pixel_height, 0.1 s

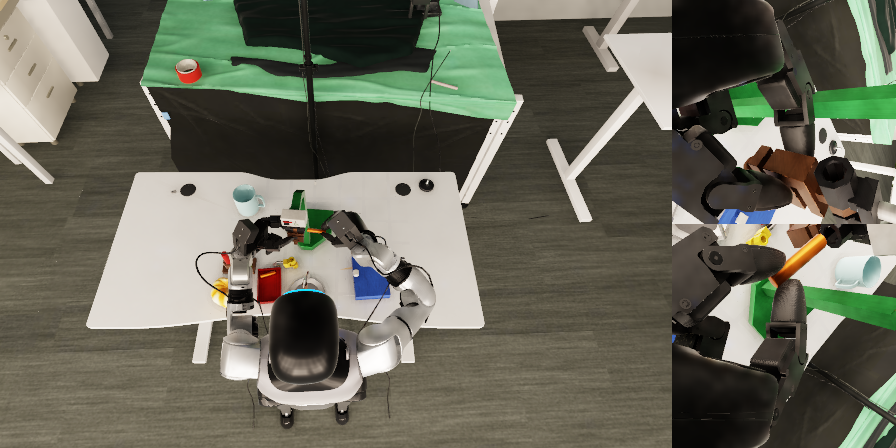R -32 884 493, -86 51 7, 8 0 100, 10, tips 4 76 128, 3 92 123, -44 44 62. L -121 914 502, 99 16 -4, -4 0 -100, 17, tips 17 -70 128, 17 -90 131, -33 -36 59. Camera 1157, 0 86 50, 100 0 0

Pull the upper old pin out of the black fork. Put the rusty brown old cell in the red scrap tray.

R325232274501501500490 L292235243500500500483t500500500
